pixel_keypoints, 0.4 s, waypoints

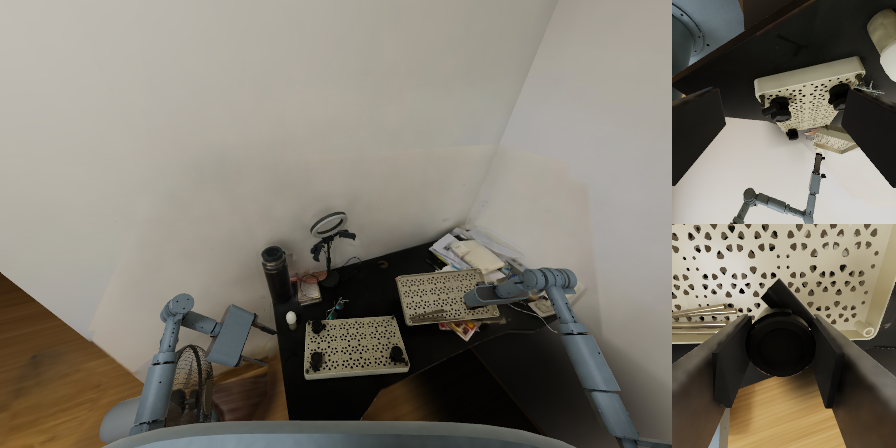R 515 298 814, 5 52 85, 100 -8 -1, 40. L -226 410 727, 71 55 44, 9 -69 72, 87. Base. Camera 875, -1 -82 -57

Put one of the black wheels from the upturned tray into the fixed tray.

R667607497645618500650616501 L400666500437658500427711500 B500500499
